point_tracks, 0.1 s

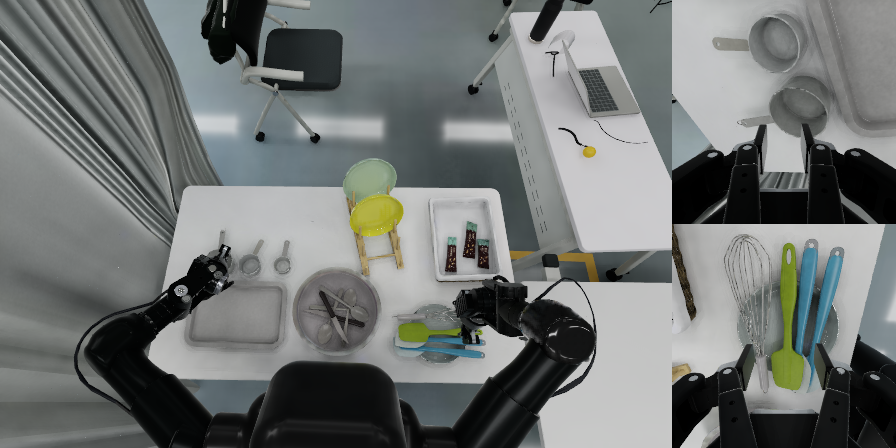R 346 276 1093, 1 42 91, 1 91 -42, 59. L -340 120 1164, -12 -3 99, -42 91 -3, 30. Camera 1268, -1 -41 -91
0: (473.5, 313.8, 0.984)
1: (458.1, 308.5, 1.109)
2: (462.1, 337.4, 1.076)
10: (214.0, 270.1, 1.044)
11: (218.1, 272.0, 1.163)
12: (225.3, 256.6, 1.164)

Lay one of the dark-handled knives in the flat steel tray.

0: (473.5, 313.8, 0.983)
1: (458.1, 308.4, 1.109)
2: (462.0, 337.5, 1.076)
10: (233.9, 272.5, 1.041)
11: (237.0, 276.2, 1.159)
12: (246.0, 261.8, 1.163)
